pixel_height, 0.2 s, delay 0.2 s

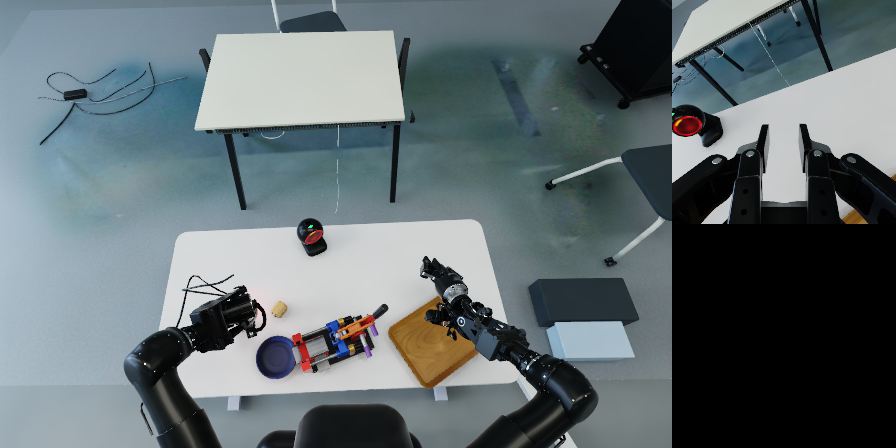R 266 1048 458, -20 53 82, 91 41 -4, 29. L -295 1156 327, -13 97 21, -34 -24 91, 58. Camera 1292, -2 87 49, 100 2 0

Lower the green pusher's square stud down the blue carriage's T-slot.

R431263241499501500501 L241317088483439481501
